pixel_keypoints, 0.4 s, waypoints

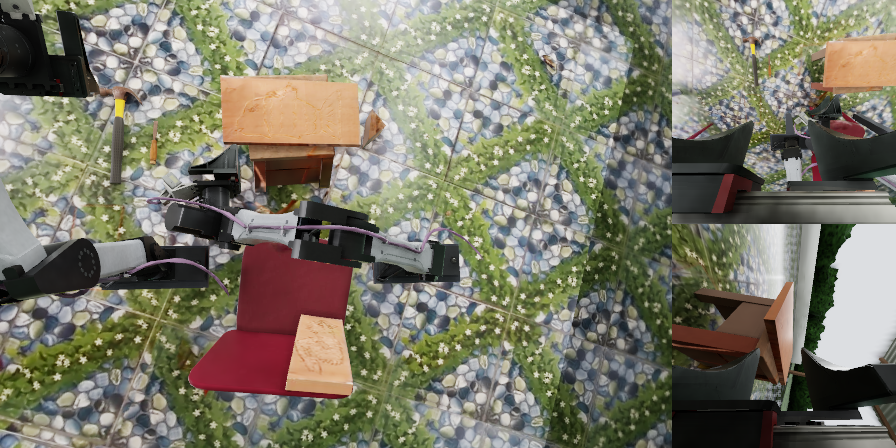R -244 -156 820, -11 -93 34, 18 -35 -92, 66. L -408 -208 513, -14 -38 92, 99 0 15, 87. Camera 865, 14 -11 -98

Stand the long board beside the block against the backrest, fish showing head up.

R398462529402407522397381531 L165291500265293500185287500
